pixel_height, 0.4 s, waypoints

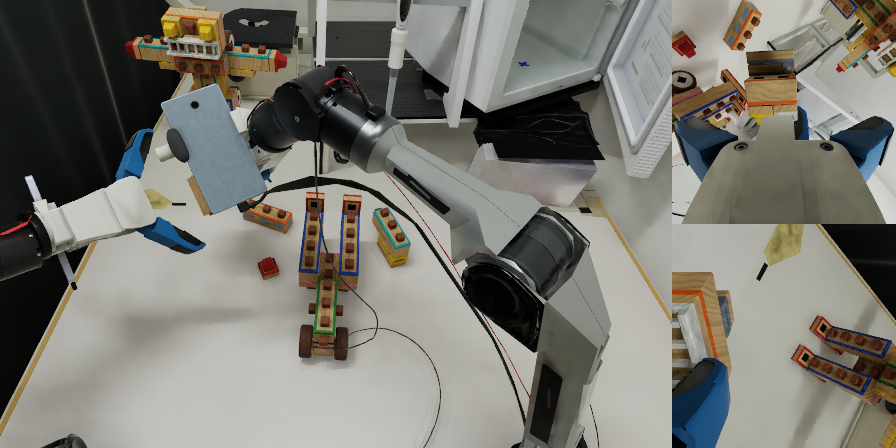R -137 492 540, -47 77 43, -43 -63 65, 28. L -202 483 485, 60 31 74, -42 -66 62, 90. Camera 705, 4 75 66, 100 -5 0

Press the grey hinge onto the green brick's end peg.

R230161227503500503472 L181189222500500500501
